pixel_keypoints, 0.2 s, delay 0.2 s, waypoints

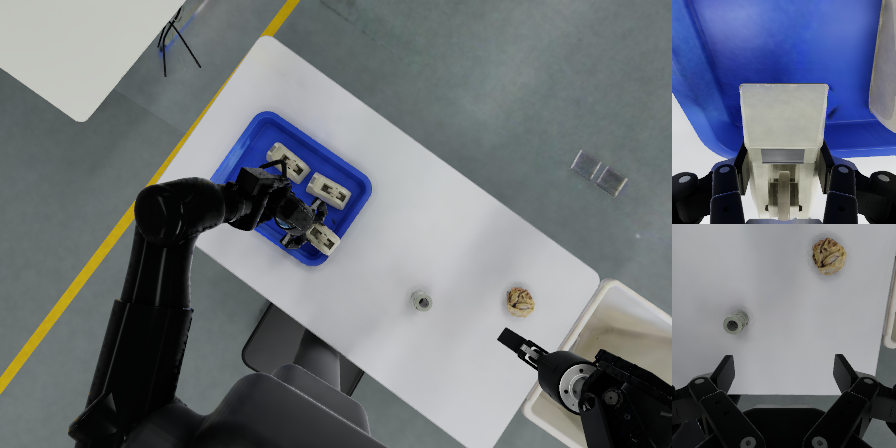R 344 231 666, 1 2 100, 81 58 -2, 87. L -56 19 930, 26 26 93, 64 -76 3, 50. Camera 1003, 0 -3 -100

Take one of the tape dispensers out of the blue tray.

L477516480496525482489539483
